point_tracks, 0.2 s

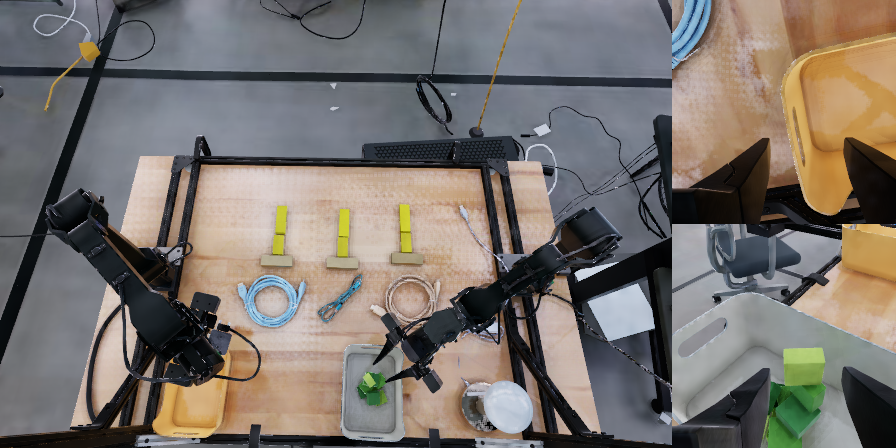R 103 315 874, -76 62 18, -56 -77 32, 37. L -291 259 888, -2 40 92, -21 90 -39, 37. Camera 1043, 1 -41 -91
0: (428.6, 338.3, 0.853)
1: (391.9, 382.2, 0.865)
2: (376.1, 358.7, 0.884)
10: (185.4, 334.0, 0.778)
11: (198.6, 355.6, 0.876)
12: (207.3, 329.4, 0.899)

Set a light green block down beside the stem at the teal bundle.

0: (423.2, 340.9, 0.859)
1: (386.8, 384.4, 0.871)
2: (371.2, 361.2, 0.889)
10: (185.4, 334.1, 0.778)
11: (198.5, 355.7, 0.877)
12: (207.3, 329.5, 0.899)
